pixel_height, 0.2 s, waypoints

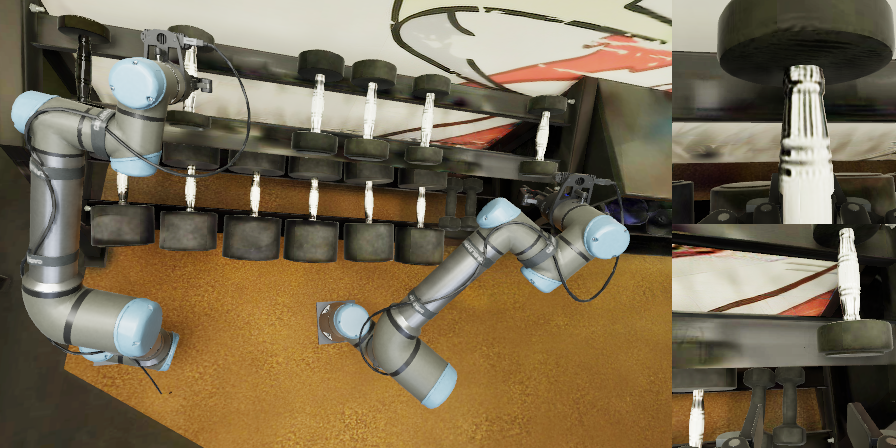R 739 768 357, 25 73 64, 97 -24 -10, 57. L -150 798 556, 12 78 62, 99 -12 -4, 28. Camera 1530, 23 93 28, 97 -24 0

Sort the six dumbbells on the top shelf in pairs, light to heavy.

R535191763500500500501 L160079721502500500490
